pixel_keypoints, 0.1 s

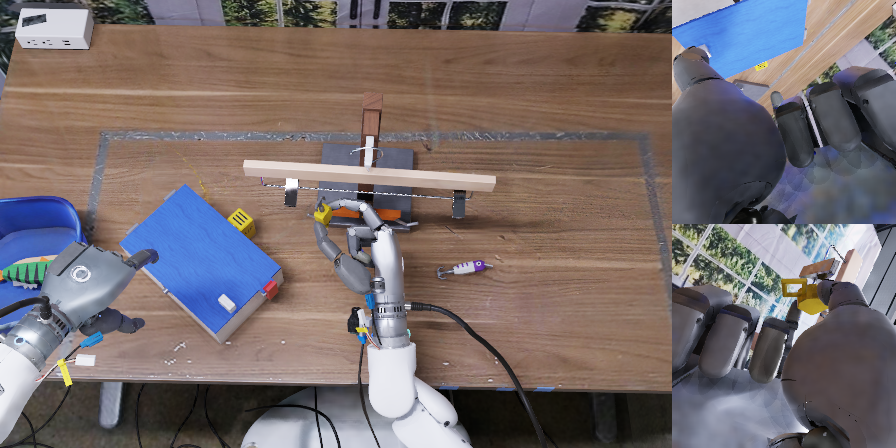R -17 -10 1073, -85 -51 12, -52 80 -31, 20, tips -69 -147 224, -69 -177 227, -35 -148 128, -15 -150 123, 1 -156 118. L -280 96 1022, 4 16 99, 14 -98 15, 78, tips -68 126 221, -69 218 221, -27 155 120, -5 155 118, 13 161 109. Camera 1195, 0 -40 -92

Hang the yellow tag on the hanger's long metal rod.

R560550499495479496488495502i500501500 L274592500310548500297654500t500500500i500499500r500500500
